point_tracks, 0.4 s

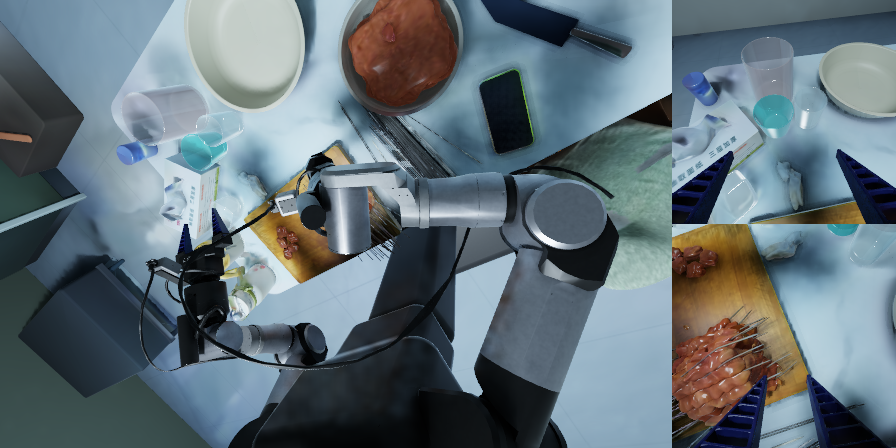R -37 -108 739, -24 -26 94, -33 -89 -33, 41. L -323 -10 771, -25 -93 26, 82 -34 -46, 103. Camera 787, -32 45 -84
0: (331.8, 183.6, 0.627)
1: (324.2, 188.7, 0.749)
2: (314.8, 163.4, 0.729)
10: (206.4, 269.2, 0.740)
11: (216.1, 210.4, 0.742)
12: (183.4, 228.7, 0.799)

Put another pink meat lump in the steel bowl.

0: (320.3, 206.8, 0.659)
1: (315.2, 209.3, 0.782)
2: (304.8, 186.3, 0.763)
